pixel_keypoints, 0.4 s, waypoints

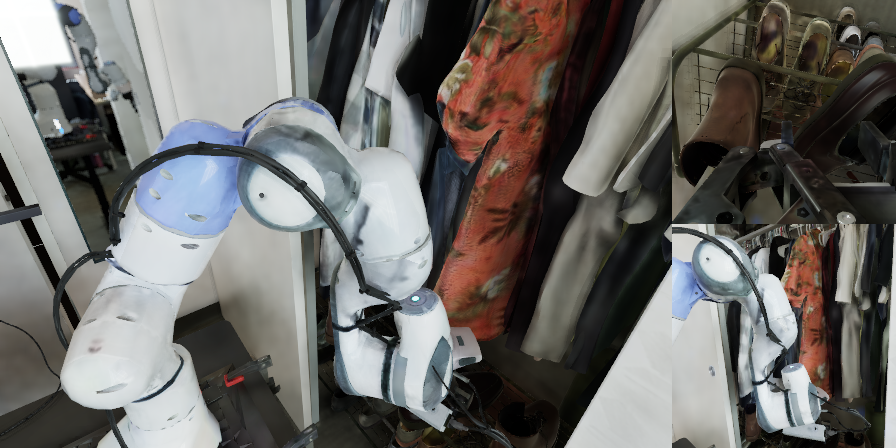R 228 377 831, 28 75 60, -72 -25 65, 50. Camera 737, 0 -84 -54

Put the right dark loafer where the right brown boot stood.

R586707509609752527572743504
